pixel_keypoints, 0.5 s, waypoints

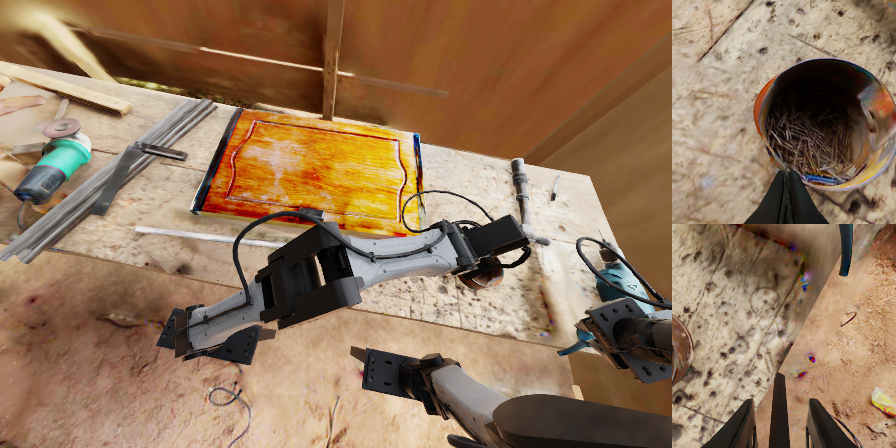R 467 200 409, 22 35 91, 32 86 -40, 27. L 336 72 552, 61 11 79, 38 83 -41, 2. Camera 601, 9 -44 -90

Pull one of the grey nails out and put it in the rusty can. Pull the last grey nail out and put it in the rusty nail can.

R826677491743641496766686489 L635554578647558555644551548
